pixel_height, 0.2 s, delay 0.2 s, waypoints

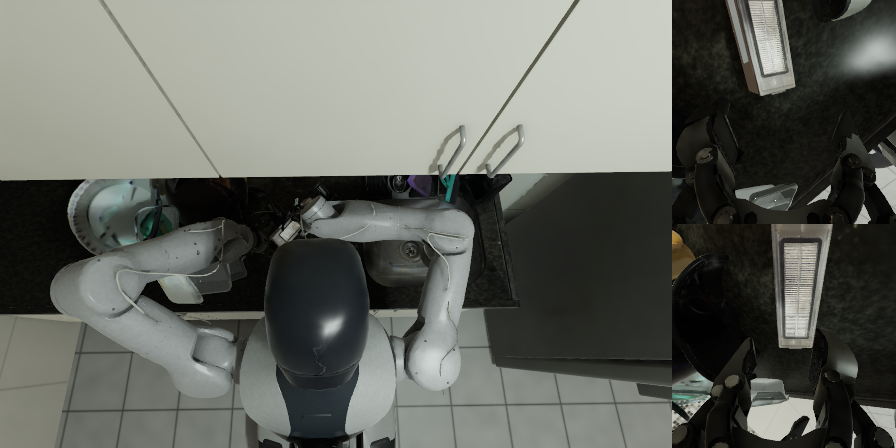R -126 1083 391, -36 88 30, 68 47 -56, 49. L -203 1076 324, 32 91 28, 65 0 -76, 85. Camera 1379, 0 94 33, 100 0 0

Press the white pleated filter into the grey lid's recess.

done
